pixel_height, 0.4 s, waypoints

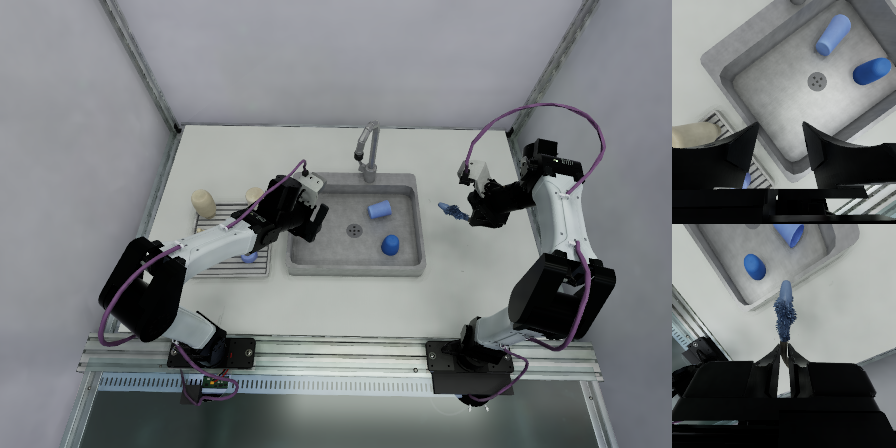R 334 747 449, -50 82 28, 50 1 87, 11. L -67 823 491, 45 65 61, 81 0 -59, 69. Camera 931, 1 86 50, 100 -1 0

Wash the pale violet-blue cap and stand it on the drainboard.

R473219184500500500489 L357206106532558485500
